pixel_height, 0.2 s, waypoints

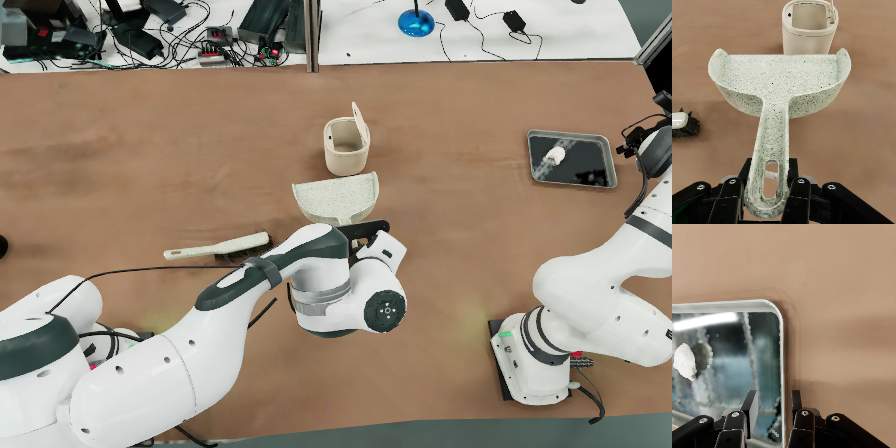R 907 1070 761, -43 90 5, 90 43 -9, 33. L 45 903 369, -10 77 63, 98 -2 18, 28. Camera 1133, 1 90 43, 100 -1 0

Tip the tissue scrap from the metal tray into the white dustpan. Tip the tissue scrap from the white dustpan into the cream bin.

R621153056500500499501 L351248231500500500472
